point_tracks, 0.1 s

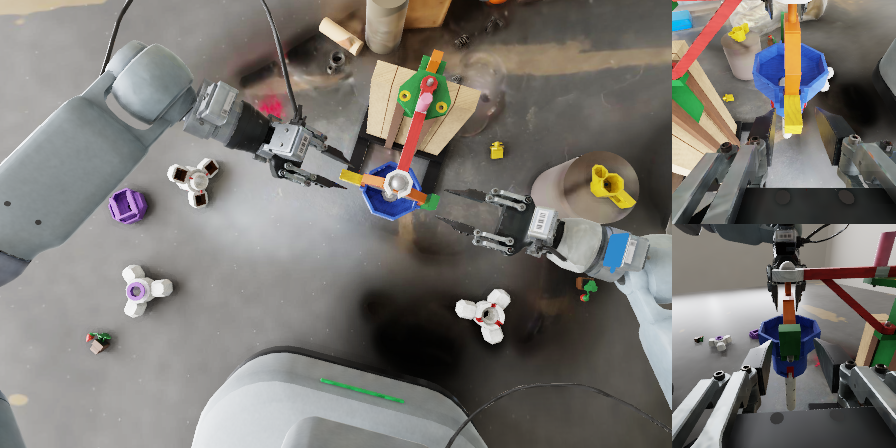R 172 -29 600, -93 -31 21, 32 -95 1, 42. L 14 -78 625, 83 32 46, -34 94 -5, 36. Camera 967, -5 -7 -100
0: (527.9, 230.0, 0.574)
1: (441.1, 224.2, 0.600)
2: (453.9, 186.3, 0.600)
10: (277.7, 144.1, 0.569)
11: (338.8, 191.8, 0.623)
12: (350.6, 159.0, 0.626)

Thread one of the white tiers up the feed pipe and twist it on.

0: (552.7, 236.9, 0.565)
1: (463.3, 230.7, 0.591)
2: (476.8, 191.6, 0.591)
10: (254.3, 132.1, 0.554)
11: (318.8, 182.0, 0.610)
12: (331.2, 146.5, 0.613)
